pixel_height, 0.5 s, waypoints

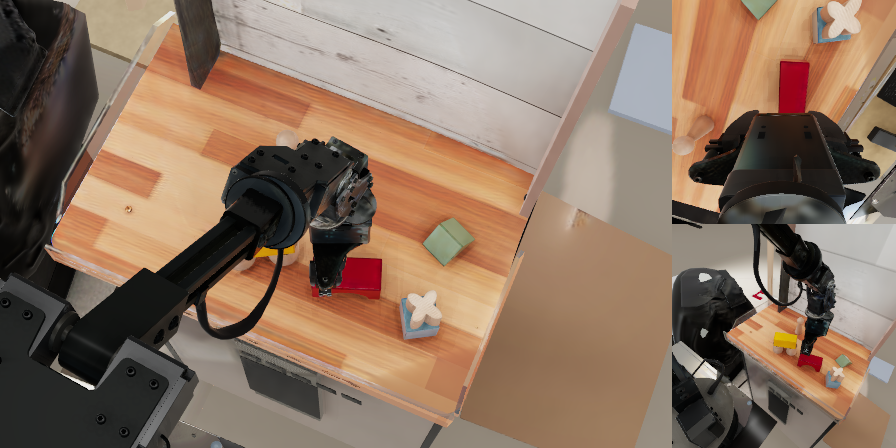R -8 794 269, 1 100 0, 0 0 -100, 45. Camera 867, 0 94 34, 100 0 0

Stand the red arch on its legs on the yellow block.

R345264045500503500501
